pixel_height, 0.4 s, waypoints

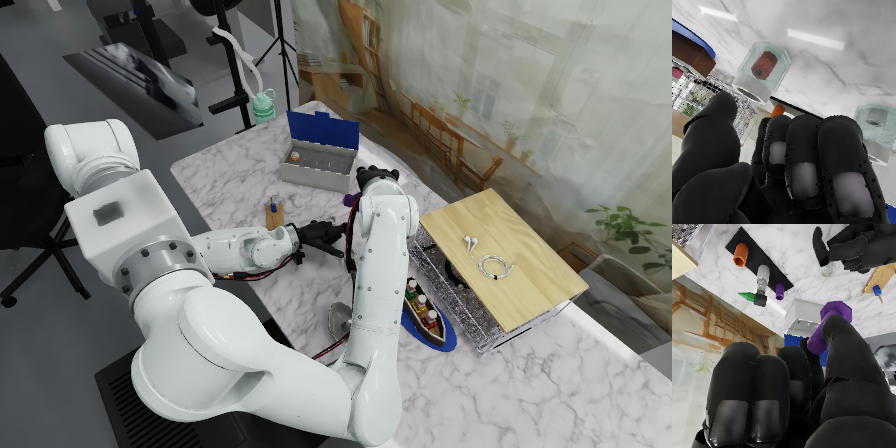R 59 663 586, -54 79 31, -45 5 -89, 14, tips 7 -129 191, 20 -145 183, 11 -119 114, 15 -111 103, 21 -115 96. L 22 893 581, 75 55 -37, 43 2 90, 36, tips -33 133 202, -25 169 202, -11 118 119, -7 114 105, 2 117 92. Camera 964, 0 80 60, 100 0 0

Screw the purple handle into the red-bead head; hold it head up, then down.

R367192320498467460486t500500500i500500500r500500500 L344248071500500500503t500500500i500500500l500500500
